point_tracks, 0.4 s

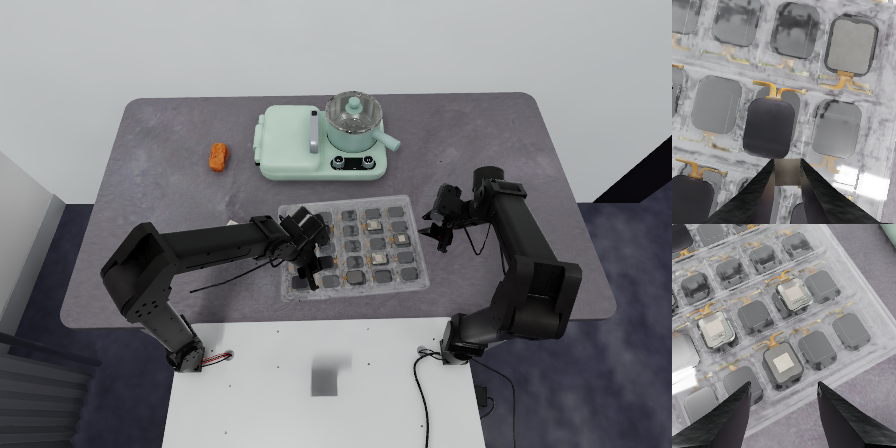R 218 2 906, -57 18 80, 37 -81 45, 41. L -50 101 930, 35 33 87, 32 84 -45, 16. Camera 916, 2 -48 -88
0: (466.8, 214.9, 0.810)
1: (421.7, 235.1, 0.892)
2: (428.1, 215.0, 0.920)
10: (294.6, 251.3, 0.825)
11: (318.3, 270.5, 0.922)
12: (314.1, 257.8, 0.938)

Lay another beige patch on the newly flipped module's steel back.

0: (466.9, 214.3, 0.809)
1: (421.5, 234.3, 0.891)
2: (427.8, 214.3, 0.918)
10: (312.7, 254.3, 0.817)
11: (335.1, 274.3, 0.912)
12: (332.7, 263.2, 0.926)
